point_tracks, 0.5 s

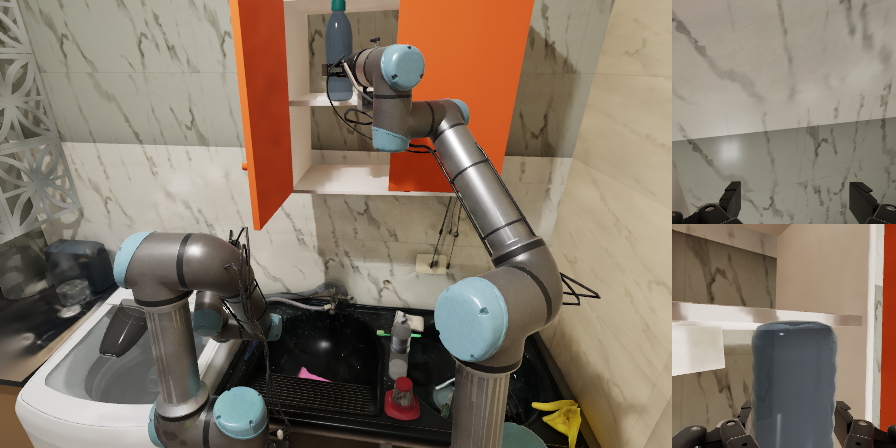R 11 -391 902, -37 -36 86, -93 17 -33, 66. L -377 27 1130, -12 -80 59, -99 9 -8, 88. Camera 996, 0 -91 -41
0: (360.6, 68.8, 0.800)
1: (355.7, 68.7, 0.916)
2: (324.3, 69.9, 0.888)
10: (213.5, 265.5, 1.059)
11: (199.5, 234.2, 1.126)
12: (234.1, 231.2, 1.134)

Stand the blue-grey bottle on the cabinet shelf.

0: (358.5, 68.0, 0.826)
1: (347.1, 68.2, 0.936)
2: (330.8, 68.8, 0.922)
10: (213.5, 265.6, 1.059)
11: (199.4, 234.3, 1.126)
12: (234.1, 231.2, 1.135)
